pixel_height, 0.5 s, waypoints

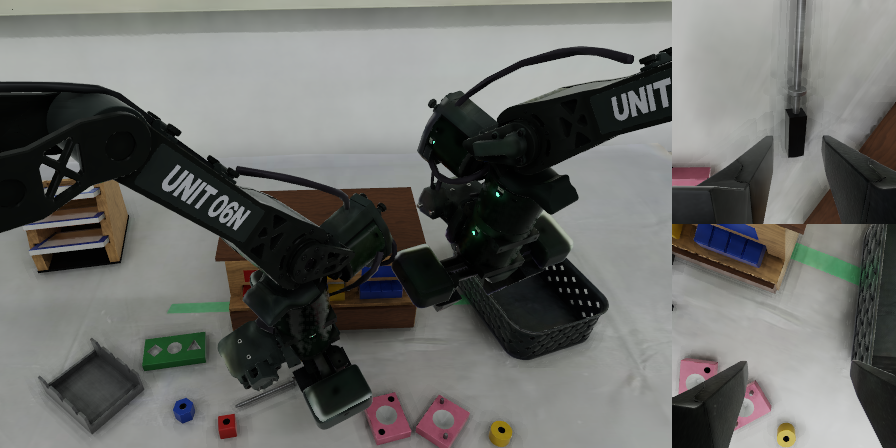R 145 444 428, -8 98 20, 92 -1 40, 65. L -25 524 398, 5 96 27, -45 -21 87, 29. Camera 561, 0 62 78, 100 0 0

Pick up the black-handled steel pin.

R465295117500500500499 L317369018500501499496
